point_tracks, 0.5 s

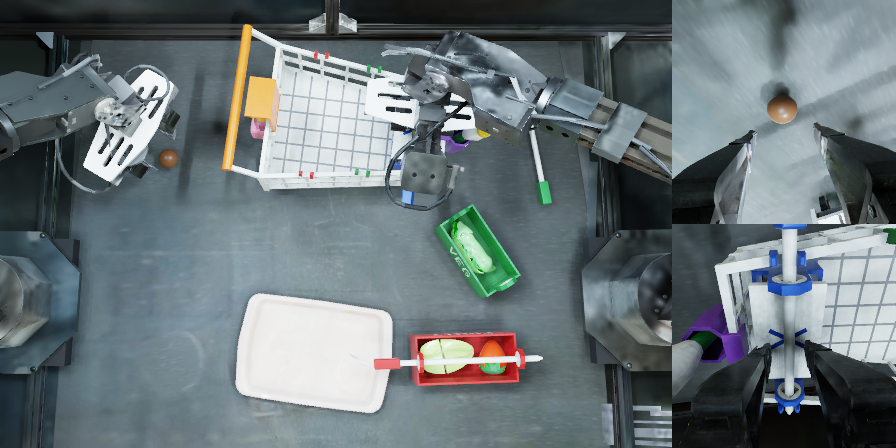R 110 -136 765, 0 13 99, -99 -12 1, 23. L -258 -108 817, -1 13 99, 50 -86 12, 44. Camera 862, 1 -14 -99
0: (432.2, 92.0, 0.646)
1: (432.9, 125.8, 0.765)
2: (401.2, 122.0, 0.765)
10: (129.4, 124.8, 0.698)
11: (170.7, 131.6, 0.821)
12: (146.9, 168.8, 0.813)

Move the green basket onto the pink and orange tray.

0: (448.4, 78.9, 0.580)
1: (444.2, 118.8, 0.699)
2: (409.2, 111.8, 0.699)
10: (129.3, 124.7, 0.698)
11: (170.7, 131.5, 0.821)
12: (146.8, 168.9, 0.813)
